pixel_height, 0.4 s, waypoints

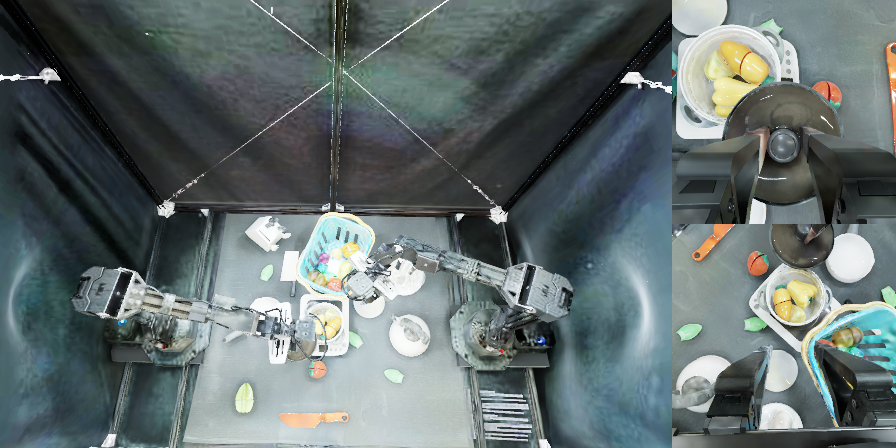R 80 1041 280, -46 82 -35, -68 -7 73, 42. L -78 1112 174, 47 88 -3, -4 -1 -100, 24. Camera 1255, 2 90 43, 100 -2 0

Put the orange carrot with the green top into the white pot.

R358293221497501506499 L304333145500495499489
